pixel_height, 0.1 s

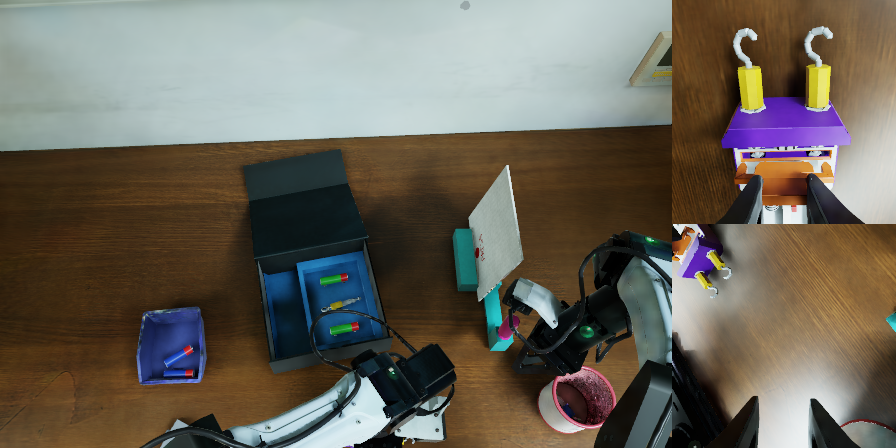R 263 813 204, -50 84 -22, 56 51 65, 24. L 43 887 128, -2 100 -1, 2 -1 -100, 19. Camera 941, -1 88 47, 100 1 0

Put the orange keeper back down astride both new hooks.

R524362128500500500501 L373426052500500500486
